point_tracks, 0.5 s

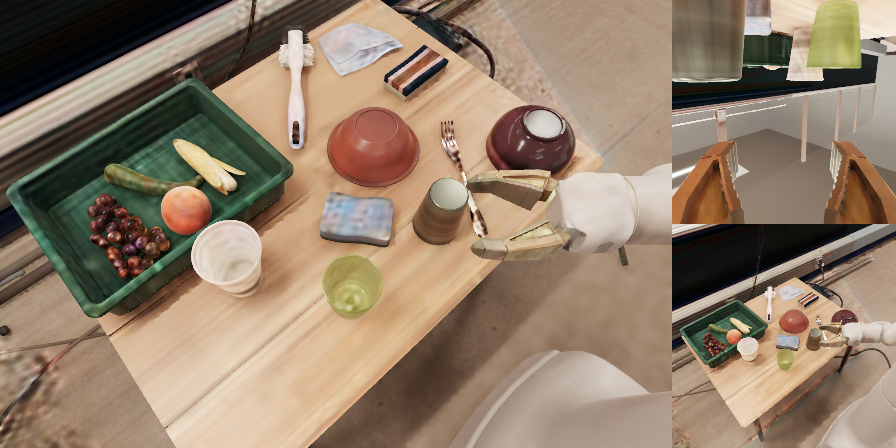R 171 -12 523, -99 -2 12, -7 89 -44, 98. Camera 618, -1 -45 -89
0: (581.7, 216.2, 0.509)
1: (473.5, 173.7, 0.550)
2: (480.5, 259.7, 0.497)

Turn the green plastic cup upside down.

0: (538.0, 259.2, 0.520)
1: (434.6, 214.9, 0.561)
2: (439.2, 304.6, 0.506)
